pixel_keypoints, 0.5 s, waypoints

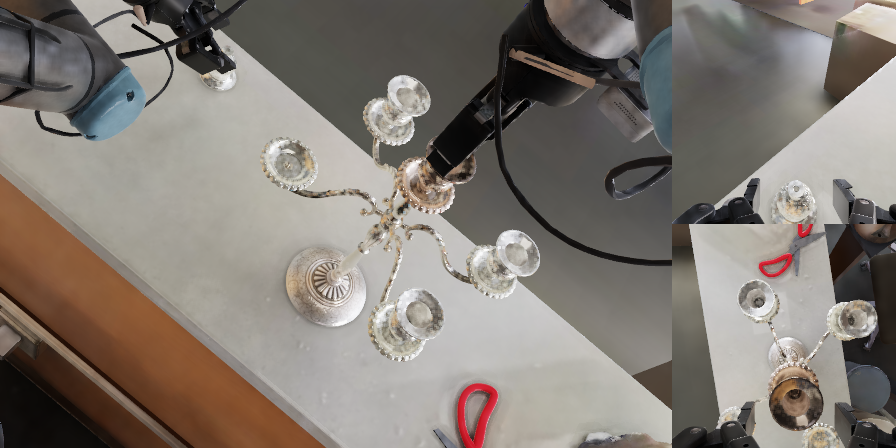R 112 -71 684, -36 42 83, -65 53 -55, 68. L -143 -227 989, 39 29 87, 18 91 -38, 63. Camera 847, 36 -42 -83

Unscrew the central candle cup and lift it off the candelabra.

R705259500652347498598414502 L399182358480308347477221356
